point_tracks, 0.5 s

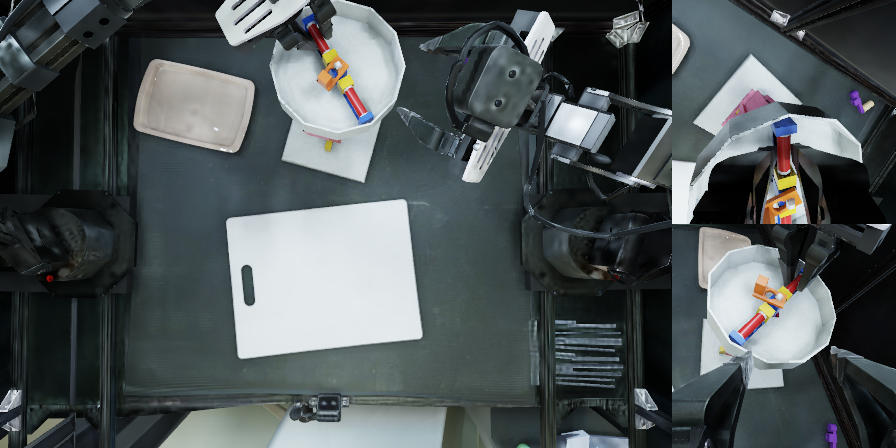R 90 -157 386, -71 -46 53, 32 -88 -34, 60. L -24 -241 454, 29 -8 95, 84 -46 -30, 11. Camera 701, 1 -3 -100
0: (526.6, 114.1, 0.323)
1: (403.9, 117.9, 0.400)
2: (433.0, 43.5, 0.373)
10: (275.4, -15.0, 0.339)
11: (327.7, 30.1, 0.449)
12: (308.0, 44.9, 0.458)

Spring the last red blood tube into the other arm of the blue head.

0: (526.7, 114.1, 0.323)
1: (403.8, 118.0, 0.400)
2: (433.1, 43.4, 0.373)
10: (276.1, -14.0, 0.341)
11: (332.7, 26.9, 0.449)
12: (303.6, 48.8, 0.463)
